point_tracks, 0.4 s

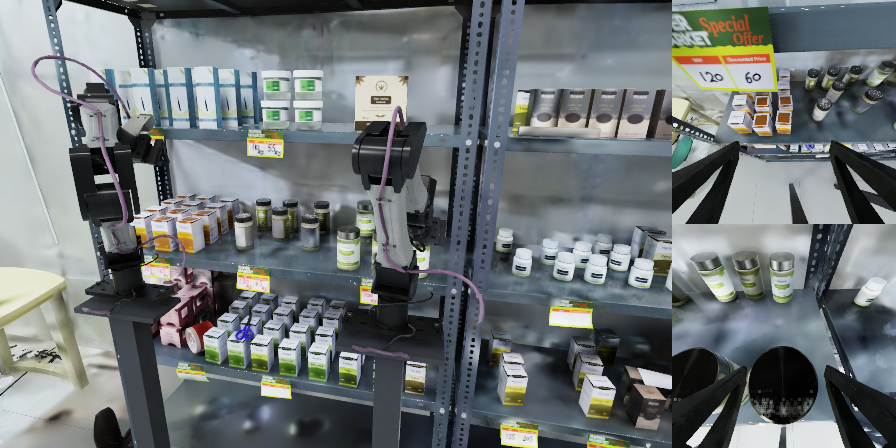R 225 33 1093, 22 24 94, 97 8 -25, 80. L -489 -168 1064, 19 26 95, 97 10 -22, 90. Camera 477, 0 -95 -31
0: (418.1, 225.4, 0.979)
1: (400.8, 234.4, 1.105)
2: (438.5, 237.8, 1.080)
10: (117.7, 139.3, 0.951)
11: (167.9, 161.5, 1.053)
12: (131.5, 158.9, 1.076)

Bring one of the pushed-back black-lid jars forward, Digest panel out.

0: (418.3, 219.8, 0.963)
1: (400.6, 229.8, 1.089)
2: (439.1, 233.1, 1.064)
